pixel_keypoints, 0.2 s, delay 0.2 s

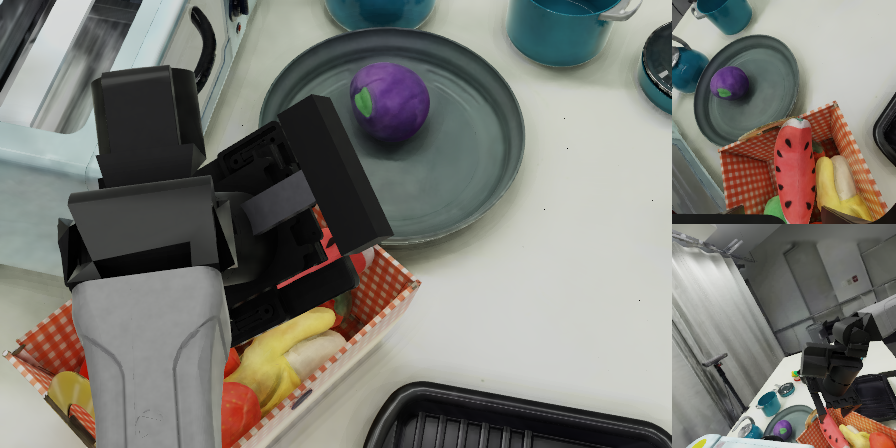R -60 24 719, 41 -4 91, 41 90 -15, 66. Camera 777, 0 -53 -85

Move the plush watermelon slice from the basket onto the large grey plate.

R327583516400499515443647510
